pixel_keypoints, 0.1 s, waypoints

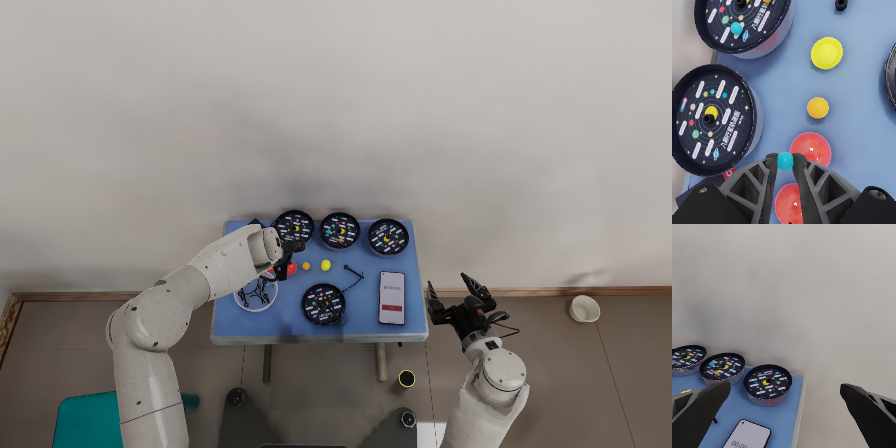R 260 139 1024, -25 -68 69, 97 -22 14, 82. L -140 89 1235, 18 16 97, 20 96 -20, 11. Camera 1197, 2 -50 -87

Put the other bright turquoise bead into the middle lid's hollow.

L451534507465541507462532506
